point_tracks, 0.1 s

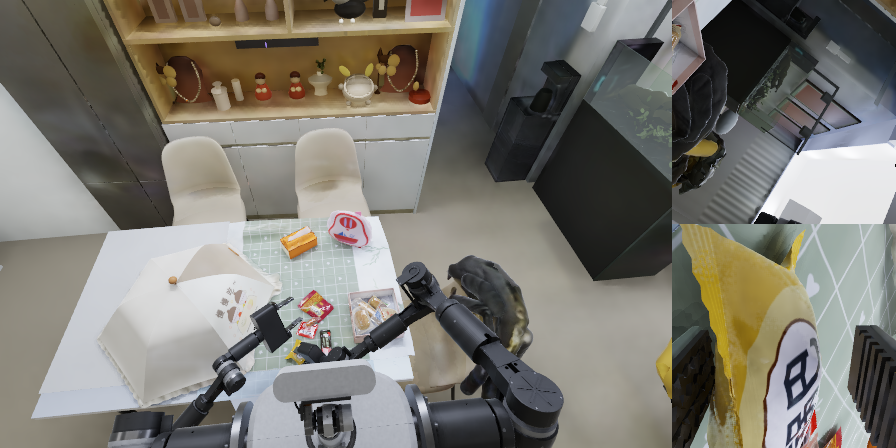R -131 493 1284, -63 11 77, -56 -75 -35, 46. L -148 302 1194, 72 -45 53, -34 -89 -29, 80. Camera 1342, -2 -64 -77
0: (320.2, 360.8, 1.192)
1: (306.5, 359.7, 1.296)
2: (296.1, 348.9, 1.273)
10: (265.7, 331.1, 1.130)
11: (288.5, 298.2, 1.179)
12: (299.3, 321.5, 1.208)

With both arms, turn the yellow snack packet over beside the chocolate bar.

0: (320.2, 360.8, 1.192)
1: (307.9, 360.9, 1.299)
2: (294.9, 347.4, 1.270)
10: (266.2, 331.5, 1.131)
11: (288.9, 298.7, 1.181)
12: (299.7, 322.1, 1.210)
